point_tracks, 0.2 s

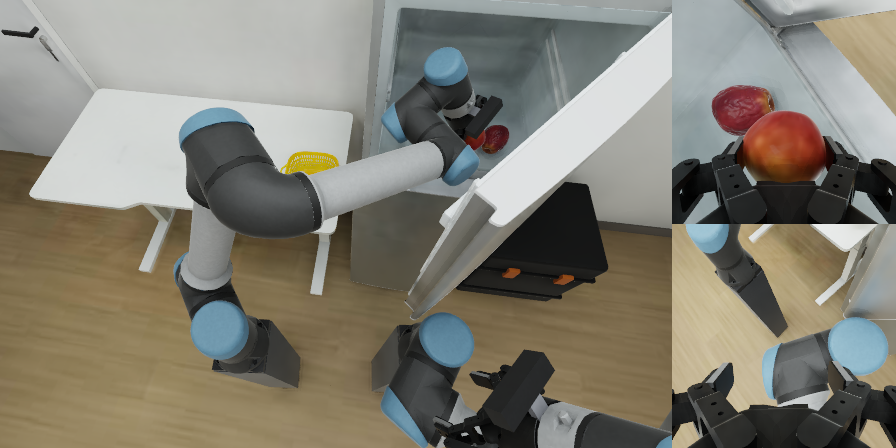R 183 262 511, -39 20 90, 74 -52 43, 85. L 354 -228 902, 50 27 82, -61 79 11, 65. Camera 1116, -1 -47 -88
0: (531.3, 427.8, 0.403)
1: (437.2, 427.6, 0.488)
2: (478.7, 375.4, 0.533)
10: (461.4, 112.4, 0.803)
11: (460.2, 150.3, 0.906)
12: (481.2, 123.7, 0.897)

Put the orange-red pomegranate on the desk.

0: (531.3, 427.9, 0.403)
1: (437.2, 427.7, 0.488)
2: (478.7, 375.5, 0.533)
10: (449.4, 112.2, 0.793)
11: (454.6, 144.8, 0.893)
12: (465.0, 130.3, 0.890)
